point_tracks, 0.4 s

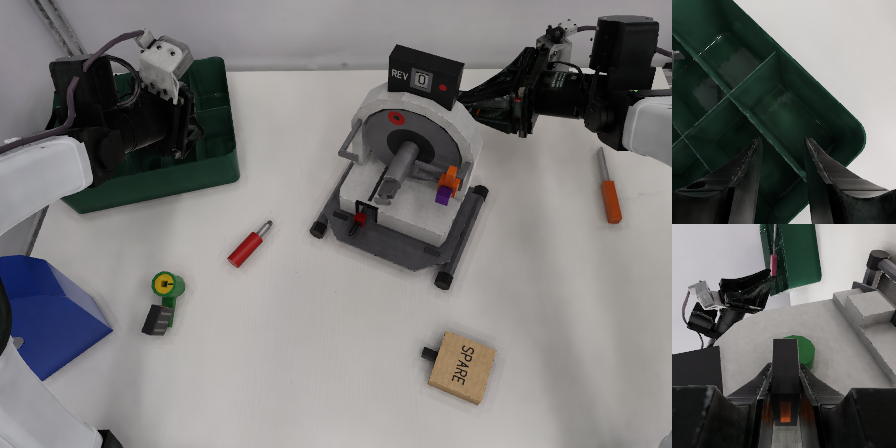R 177 -165 689, -85 -22 48, 29 57 77, 16. L -223 -152 771, 42 -42 80, 86 46 -21, 29. Camera 703, -5 -50 -86
0: (556.9, 114.5, 0.631)
1: (463.3, 94.2, 0.675)
2: (465.6, 114.0, 0.703)
10: (132.9, 148.7, 0.675)
11: (203.8, 131.7, 0.766)
12: (178.5, 118.6, 0.776)

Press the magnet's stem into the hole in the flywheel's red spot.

0: (557.0, 114.4, 0.631)
1: (463.7, 97.7, 0.680)
2: (465.2, 110.8, 0.698)
10: (169.9, 165.1, 0.639)
11: (238.3, 137.8, 0.726)
12: (210.9, 124.7, 0.735)
